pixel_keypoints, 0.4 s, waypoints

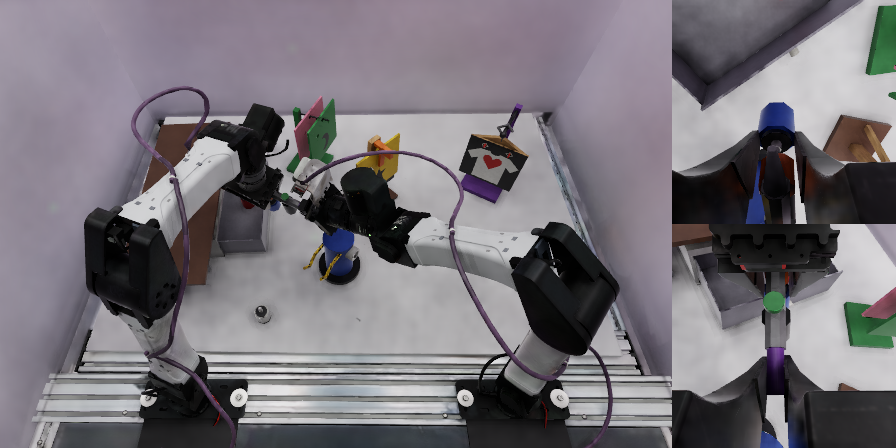R -63 -32 804, -80 -24 55, 43 -87 24, 13. L -147 -57 858, -16 19 97, 43 -87 24, 30. Camera 827, -3 -54 -84

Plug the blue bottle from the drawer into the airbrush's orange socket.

R518498500467483502471470498 L431434487435452485430464494
